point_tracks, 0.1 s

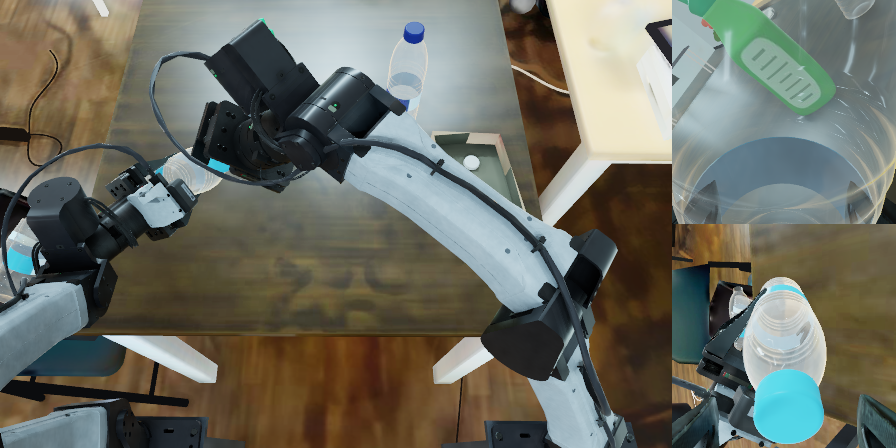R -141 -82 593, -61 6 79, 77 29 57, 68. L -231 -72 710, 52 -62 58, 53 77 35, 60. Camera 749, -1 -43 -90
0: (271.6, 139.4, 0.498)
1: (190.6, 144.6, 0.568)
2: (254.1, 170.9, 0.618)
10: (118.7, 226.1, 0.639)
11: (198.7, 197.3, 0.723)
12: (164.4, 154.3, 0.696)

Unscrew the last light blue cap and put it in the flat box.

0: (268.8, 139.7, 0.504)
1: (187.8, 145.3, 0.572)
2: (250.9, 171.6, 0.623)
10: (118.5, 224.4, 0.639)
11: (196.5, 192.8, 0.721)
12: (166.3, 155.2, 0.696)
